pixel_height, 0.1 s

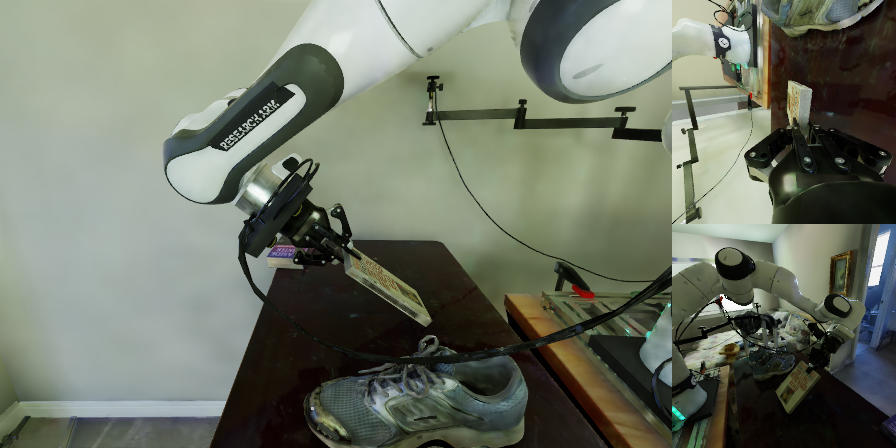R 28 254 540, 78 63 5, -62 78 -5, 17. Camera 384, 0 33 94, 100 -1 0

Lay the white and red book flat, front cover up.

R363268118505509499483
